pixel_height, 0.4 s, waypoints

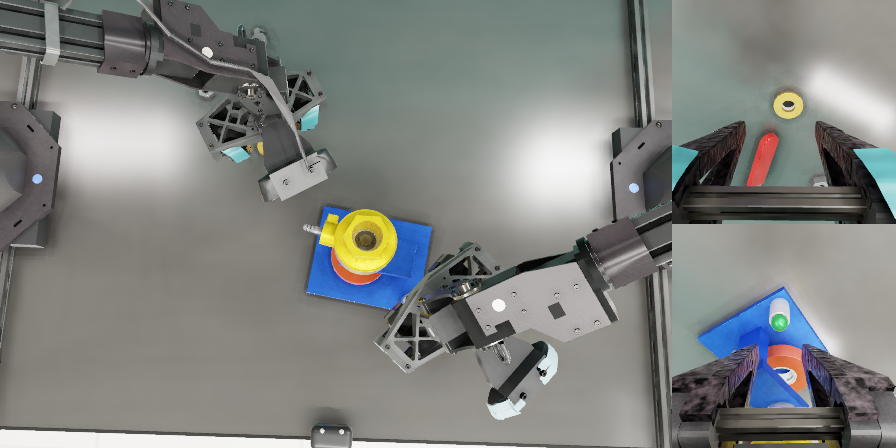R 109 723 36, -10 99 10, -69 0 -72, 34. L -79 758 255, 0 100 -1, -89 0 -45, 54. Camera 811, 1 98 18, 100 -1 0

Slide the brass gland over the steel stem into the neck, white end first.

R419301088500500500499 L267145017501499501499
